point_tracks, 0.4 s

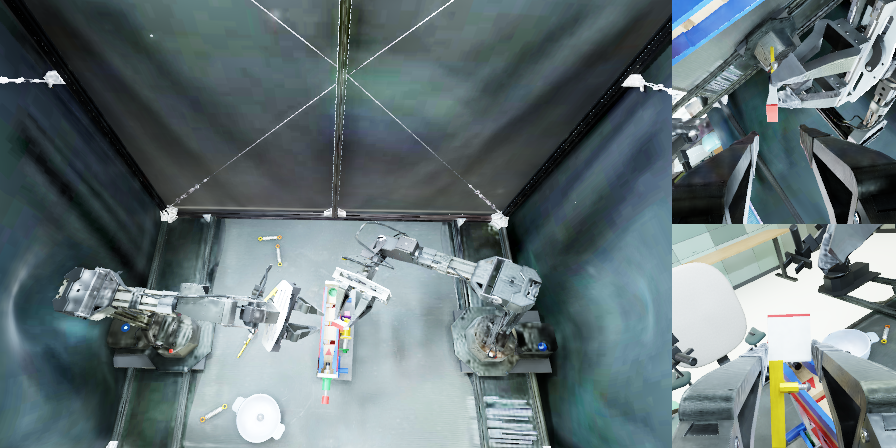R 19 231 937, -49 80 -36, -84 -33 42, 29. L -42 222 888, 78 21 59, 32 -94 -9, 28. Camera 1244, 2 -45 -89
0: (366.7, 277.8, 0.979)
1: (352.6, 324.3, 0.926)
2: (335.3, 315.6, 0.947)
10: (271.7, 317.8, 0.817)
11: (321.0, 311.6, 0.886)
12: (314.4, 330.8, 0.890)

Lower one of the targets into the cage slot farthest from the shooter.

0: (367.1, 277.5, 0.978)
1: (347.8, 321.4, 0.931)
2: (340.7, 317.8, 0.939)
10: (272.7, 320.1, 0.815)
11: (322.5, 314.0, 0.882)
12: (315.7, 333.4, 0.887)
